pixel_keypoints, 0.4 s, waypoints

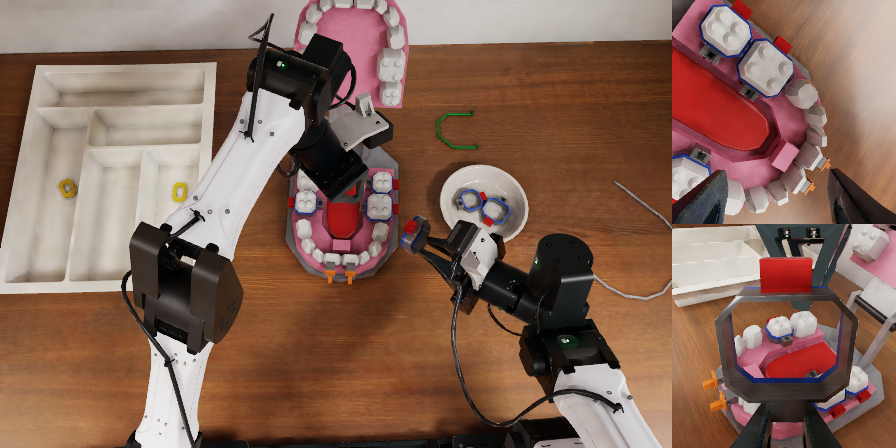R 125 33 762, -77 -41 49, 54 -82 16, 16. L 14 -55 815, 36 44 82, 54 62 -57, 51. Camera 906, 1 -36 -93

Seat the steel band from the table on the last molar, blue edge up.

R662574487575525478581505470 L442382450524444418484457435
